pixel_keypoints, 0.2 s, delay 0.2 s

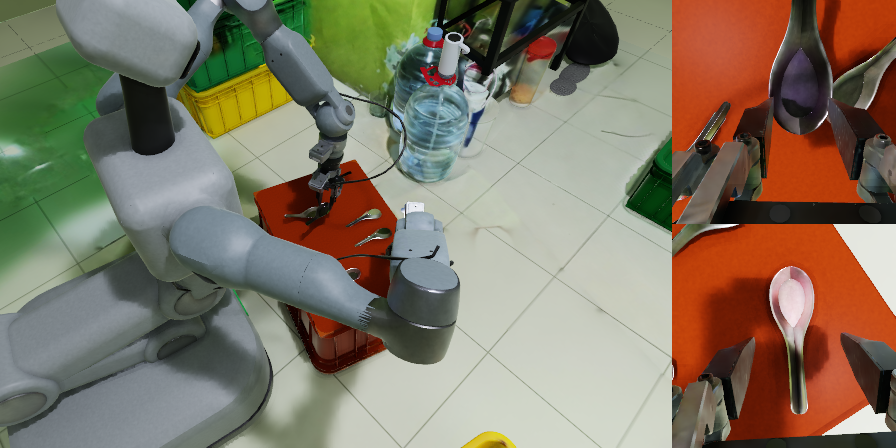R 185 97 1197, 4 27 96, 100 7 -6, 57. L -32 -57 1309, -10 73 67, -88 -39 29, 34. Camera 1318, 0 -61 -79

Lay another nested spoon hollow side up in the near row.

R572539500551551500582554500 L498441481487479488495494483
